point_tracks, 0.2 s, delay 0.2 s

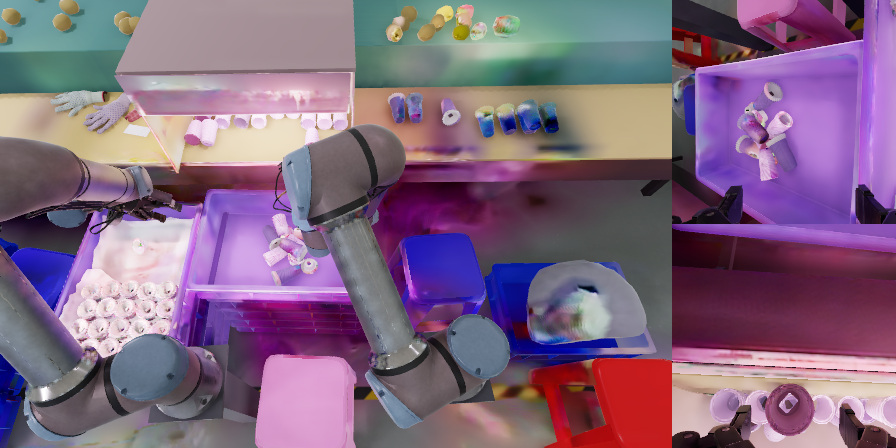R -79 -209 1179, -2 -63 78, -100 6 2, 73. L -487 -30 1121, 65 33 69, -76 33 56, 88. Camera 937, -2 -51 -86
0: (309.6, 177.9, 1.086)
1: (325.6, 156.8, 1.178)
2: (296.4, 158.7, 1.180)
10: (132.7, 199.1, 1.038)
11: (164.5, 220.1, 1.151)
12: (183.1, 207.7, 1.091)

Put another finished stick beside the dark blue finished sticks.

0: (299.4, 214.3, 1.062)
1: (314.8, 198.3, 1.173)
2: (288.7, 211.3, 1.181)
10: (132.7, 199.1, 1.038)
11: (164.4, 220.0, 1.151)
12: (183.1, 207.7, 1.091)
